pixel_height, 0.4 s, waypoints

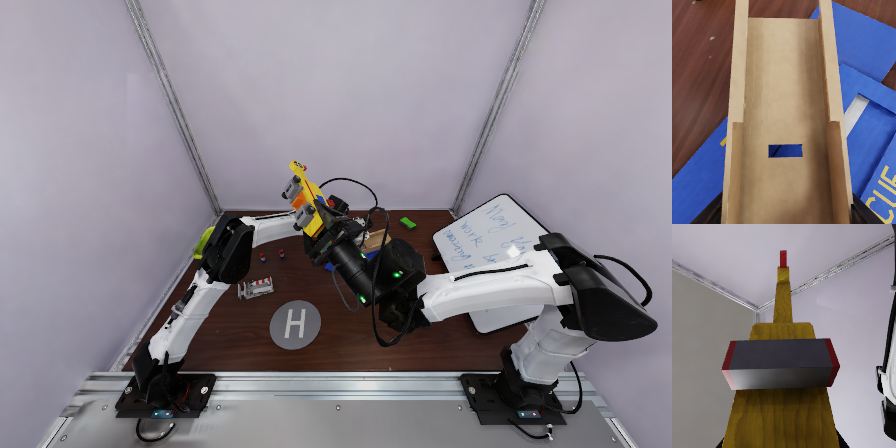R -47 260 358, -59 -39 71, -60 80 -6, 44. L 68 582 593, 63 74 23, 29 5 -96, 64. Camera 651, 0 63 78, 100 1 0

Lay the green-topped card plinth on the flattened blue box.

R313213390500500500456 L353255031492496507484
